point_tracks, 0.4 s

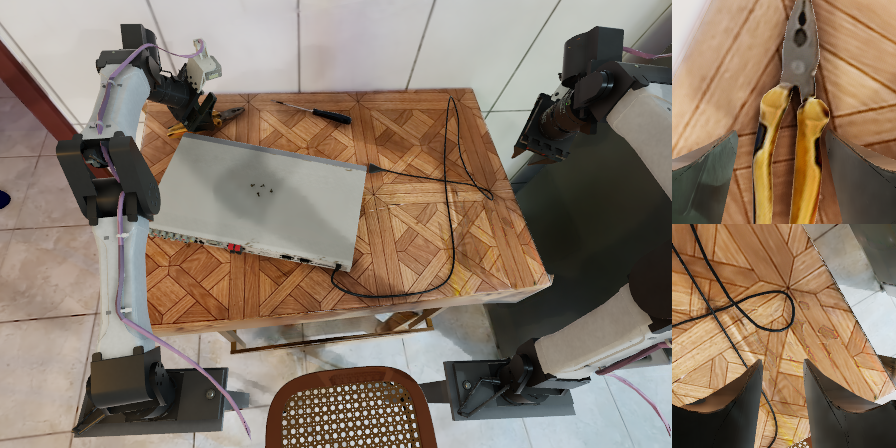R 371 -137 678, 14 1 99, 89 43 -13, 30. L -322 -264 847, 45 -7 89, 60 76 -25, 66. Camera 681, 9 -46 -89
0: (554.6, 138.8, 0.559)
1: (512.9, 149.3, 0.681)
2: (537.4, 159.5, 0.674)
10: (160.1, 104.4, 0.740)
11: (213.4, 128.3, 0.836)
12: (195.7, 104.4, 0.858)

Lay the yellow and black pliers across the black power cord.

0: (554.5, 138.7, 0.559)
1: (512.8, 149.2, 0.681)
2: (537.5, 159.5, 0.674)
10: (160.4, 105.7, 0.741)
11: (208.8, 123.4, 0.843)
12: (200.5, 112.3, 0.853)
